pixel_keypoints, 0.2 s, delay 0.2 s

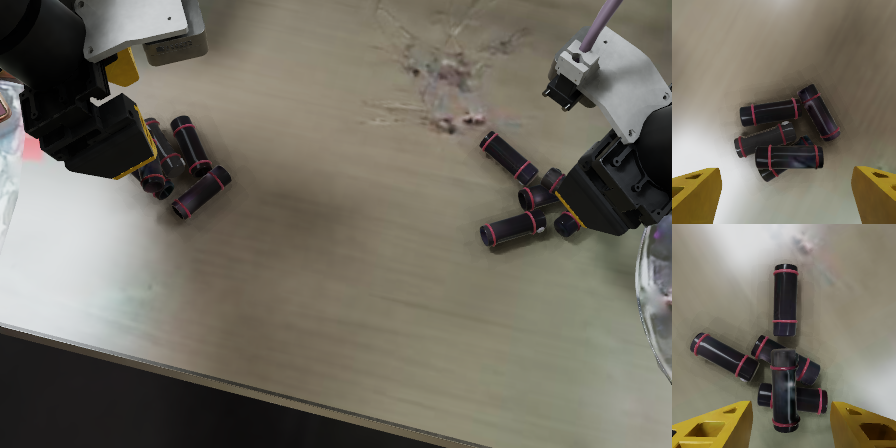R 198 -39 718, -34 12 93, 68 -65 33, 39. L -151 -85 698, 41 34 85, 28 84 -47, 67. Camera 703, 4 -40 -92

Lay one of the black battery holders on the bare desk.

R846397539727484534766417532 L185205500308397501288268498
